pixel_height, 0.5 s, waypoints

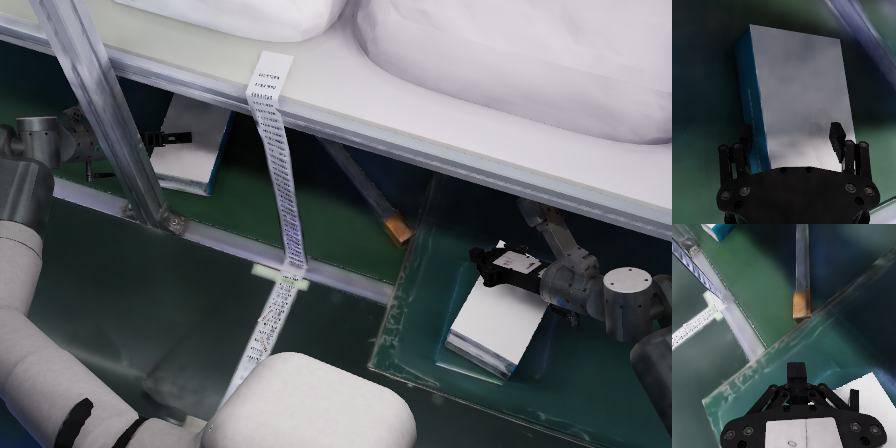R 211 1148 494, -64 56 53, 75 29 60, 0. L -289 1247 759, 61 65 45, 79 -54 -30, 70. Camera 1279, 0 90 43, 100 0 0

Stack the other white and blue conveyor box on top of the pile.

R463247129497505503500 L182140037497518497500
